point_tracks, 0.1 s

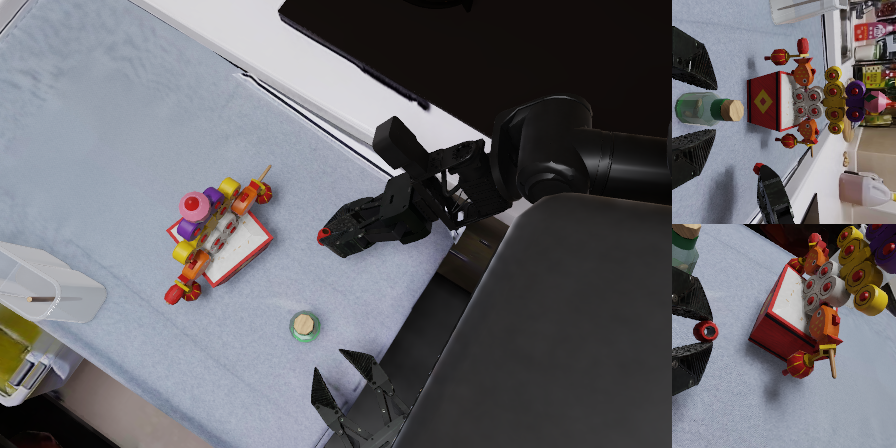R -11 18 868, -76 29 58, 21 -74 64, 20. L -7 189 797, -56 -65 52, 80 -58 14, 38. Camera 926, 0 -22 -97
0: (395.6, 211.8, 0.799)
1: (325.7, 246.5, 0.855)
2: (331.5, 226.2, 0.881)
10: (384.3, 437.9, 0.735)
11: (348.4, 350.3, 0.801)
12: (313.6, 376.8, 0.793)

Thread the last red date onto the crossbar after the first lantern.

0: (390.6, 174.1, 0.815)
1: (317.3, 207.8, 0.858)
2: (320.5, 200.9, 0.875)
10: (384.3, 438.0, 0.735)
11: (348.6, 350.2, 0.801)
12: (313.4, 377.1, 0.793)
